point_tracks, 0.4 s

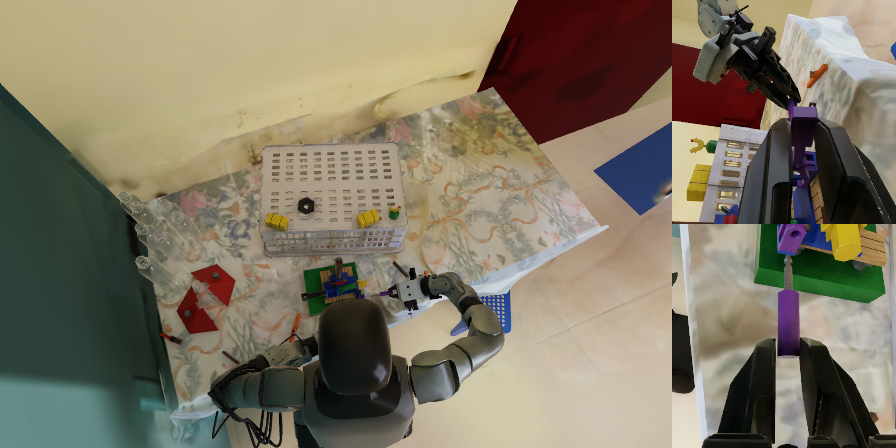R 161 194 1116, -74 24 63, -17 -97 18, 11. L 48 280 1041, 91 -30 27, -1 66 75, 13. Camera 1163, 0 -43 -90
0: (429.7, 286.1, 1.040)
1: (393.4, 297.6, 1.113)
2: (391.3, 286.7, 1.118)
10: (312.1, 346.8, 1.008)
11: (353.8, 332.1, 1.054)
12: (354.3, 326.5, 1.029)

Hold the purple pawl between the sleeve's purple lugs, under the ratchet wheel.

0: (429.9, 284.9, 1.039)
1: (393.0, 294.0, 1.113)
2: (391.7, 287.0, 1.116)
10: (318.1, 347.8, 1.009)
11: (359.8, 331.0, 1.046)
12: (359.9, 327.7, 1.031)
